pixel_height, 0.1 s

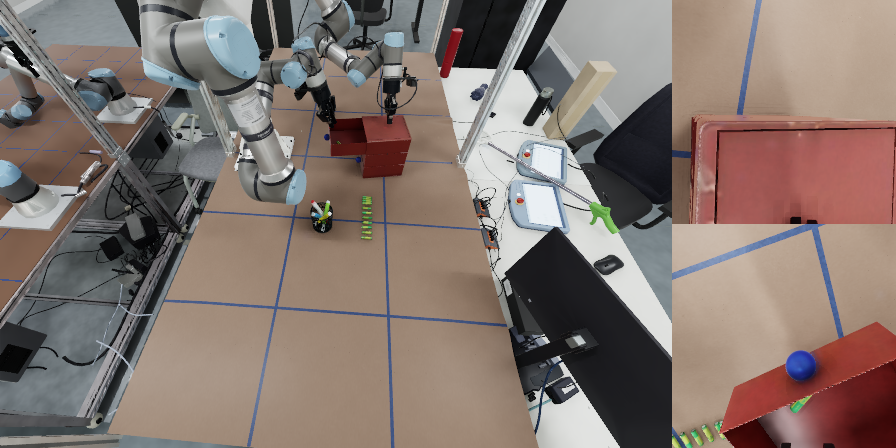R -17 745 1050, 33 94 -10, 37 -3 93, 26. L 236 777 1108, 3 90 -43, 9 -43 -90, 8. Camera 1009, 0 82 58, 100 0 0

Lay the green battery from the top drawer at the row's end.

R338128245507540526500 L390121232500500500499
